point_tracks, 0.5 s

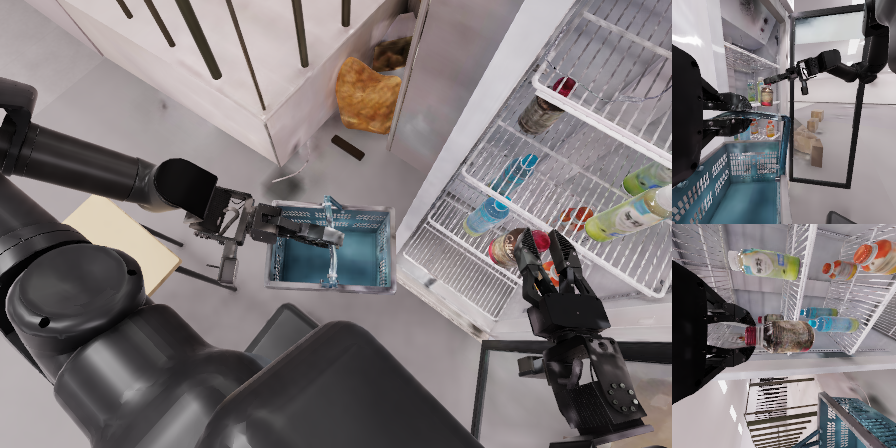R 332 23 560, 6 -82 57, -100 -6 2, 36. L -2 31 665, 97 22 13, -19 29 94, 15. Camera 937, 0 -32 -95
0: (562.7, 308.4, 0.491)
1: (556.7, 239.0, 0.560)
2: (522.0, 236.9, 0.561)
10: (273.6, 226.3, 0.650)
11: (333.2, 242.4, 0.681)
12: (336.6, 237.8, 0.648)

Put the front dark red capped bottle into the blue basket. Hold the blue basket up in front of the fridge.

0: (538.7, 320.2, 0.529)
1: (500.4, 253.6, 0.595)
2: (490.0, 257.1, 0.593)
10: (337.9, 212.8, 0.655)
11: (386.2, 252.0, 0.664)
12: (389.3, 250.6, 0.644)
